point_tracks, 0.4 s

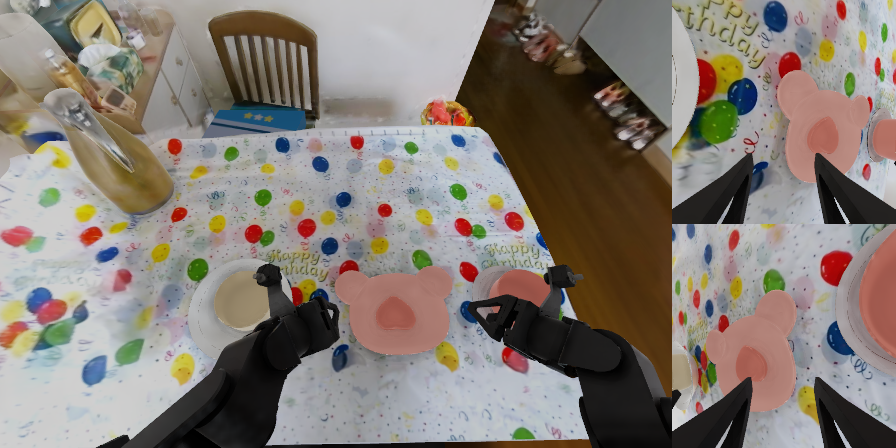R 247 150 497, -41 -5 91, 79 48 38, 48. L -24 153 498, 41 -2 91, 81 -45 -37, 48. Base. Camera 607, 0 -51 -86
0: (563.9, 344.4, 0.388)
1: (471.7, 306.3, 0.484)
2: (496.1, 321.4, 0.511)
10: (280.4, 343.6, 0.389)
11: (338.6, 308.9, 0.486)
12: (305.9, 322.7, 0.511)
base: (0.000, 0.000, 0.000)

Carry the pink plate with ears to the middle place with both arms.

0: (585.5, 337.1, 0.369)
1: (484.2, 297.0, 0.464)
2: (511.1, 313.9, 0.493)
10: (270.1, 335.3, 0.369)
11: (335.5, 298.7, 0.463)
12: (298.7, 314.2, 0.492)
base: (0.000, 0.000, 0.001)
